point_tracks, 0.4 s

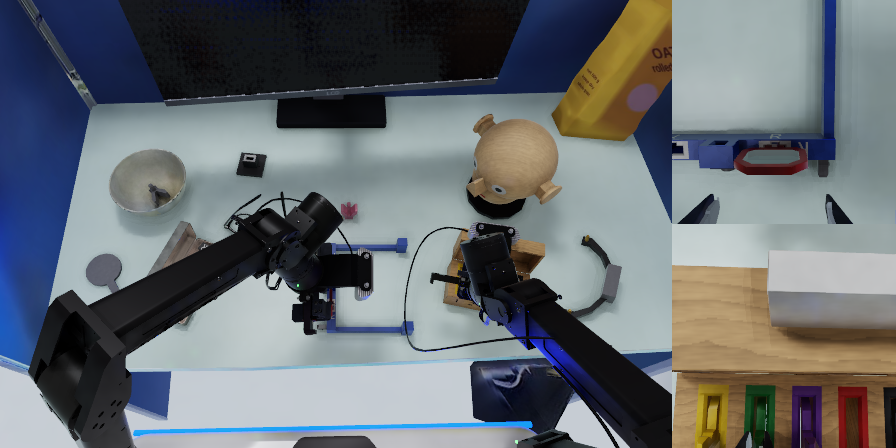R 247 96 859, 11 -4 99, 98 19 -10, 7. L -21 115 817, 28 44 85, -1 89 -45, 55. Camera 864, 0 -46 -89
0: (490.9, 291.0, 0.740)
1: (469.5, 277.5, 0.861)
2: (485.1, 280.6, 0.858)
10: (298.4, 267.4, 0.714)
11: (323.0, 315.4, 0.800)
12: (324.0, 272.4, 0.834)

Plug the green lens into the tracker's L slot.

0: (498.5, 284.4, 0.704)
1: (476.0, 271.4, 0.825)
2: (488.0, 273.7, 0.823)
10: (272.8, 236.8, 0.694)
11: (323.0, 287.4, 0.761)
12: (318.1, 247.2, 0.803)
